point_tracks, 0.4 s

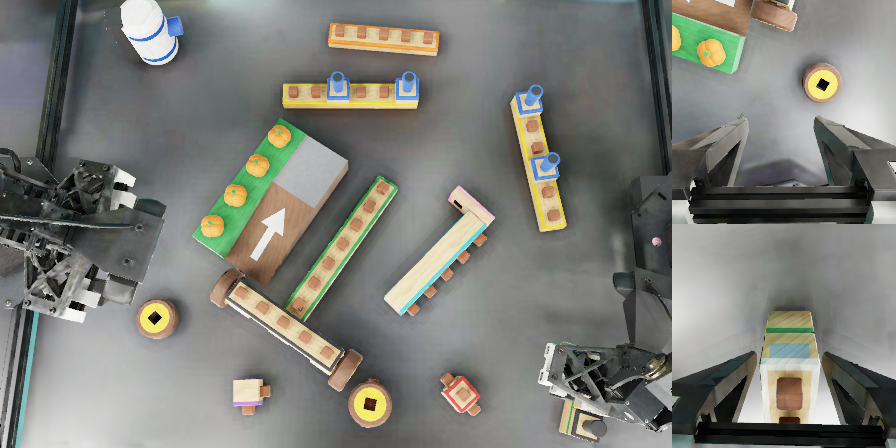R 308 195 709, 4 25 97, 95 29 -11, 51. L -230 38 640, 24 29 93, -26 94 -23, 50. Camera 774, -4 -25 -97
0: (634.6, 387.4, 0.593)
1: (560.4, 375.6, 0.713)
2: (619.0, 394.6, 0.705)
10: (50.1, 226.8, 0.529)
11: (114.9, 289.3, 0.631)
12: (136.7, 228.6, 0.648)

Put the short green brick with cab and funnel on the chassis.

0: (634.5, 387.4, 0.593)
1: (564.9, 377.1, 0.713)
2: (614.9, 393.2, 0.706)
10: (50.0, 226.9, 0.529)
11: (114.9, 289.6, 0.632)
12: (136.9, 228.6, 0.648)
